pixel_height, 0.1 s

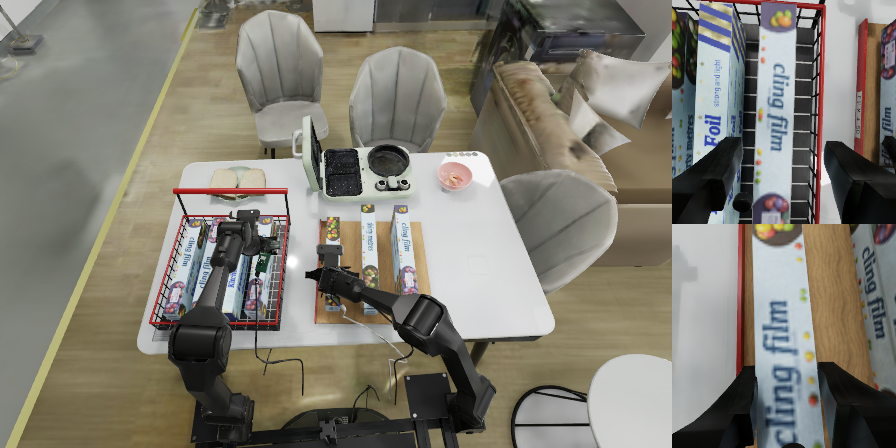R -20 987 497, 0 85 53, 100 1 -1, 41. L -234 867 511, 3 93 36, 100 -2 -2, 62. Camera 1055, -1 82 57, 100 1 0

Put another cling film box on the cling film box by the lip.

R335272074501501499481 L257251180498500502501
